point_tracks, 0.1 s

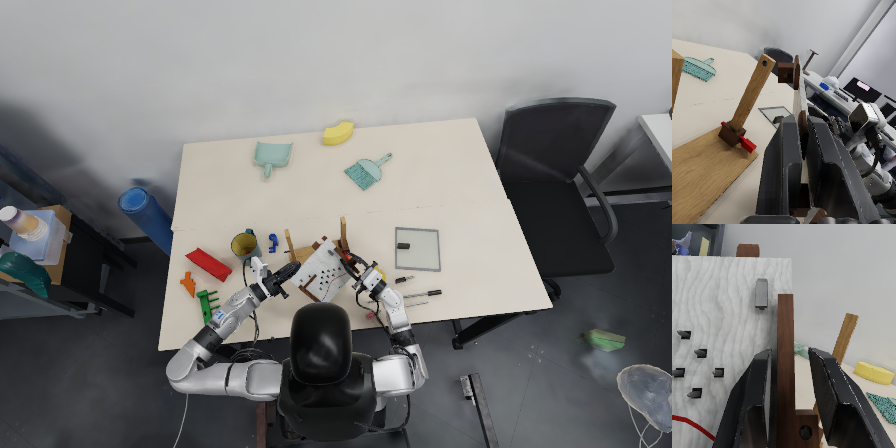R 28 97 1017, -74 -67 9, 68 -73 11, 24. L -105 108 954, 79 -55 27, 53 38 -76, 5. Camera 1110, -2 -48 -88
0: (377.6, 287.5, 1.006)
1: (340.6, 264.1, 1.015)
2: (351.2, 252.6, 1.019)
10: (258.0, 291.9, 0.922)
11: (298.5, 266.8, 0.945)
12: (294.3, 262.4, 0.964)

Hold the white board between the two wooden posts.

0: (377.7, 287.5, 1.006)
1: (340.7, 264.3, 1.015)
2: (351.4, 252.5, 1.020)
10: (258.0, 292.1, 0.922)
11: (297.8, 266.4, 0.946)
12: (294.4, 262.8, 0.961)
